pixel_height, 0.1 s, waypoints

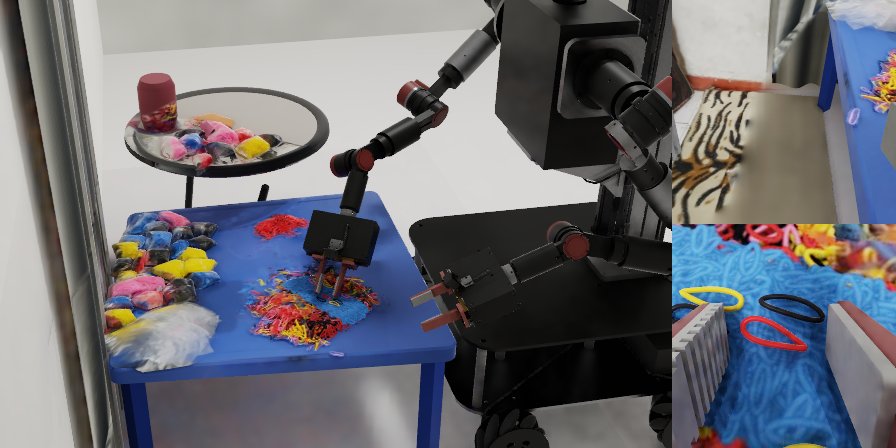R -18 1091 1622, -26 67 -70, -94 0 34, 33. L 156 977 1380, -91 37 -17, -18 -1 98, 70. Camera 1118, 0 50 87, 100 0 0

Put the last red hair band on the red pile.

R327291026500536500498 L423312141500500500500
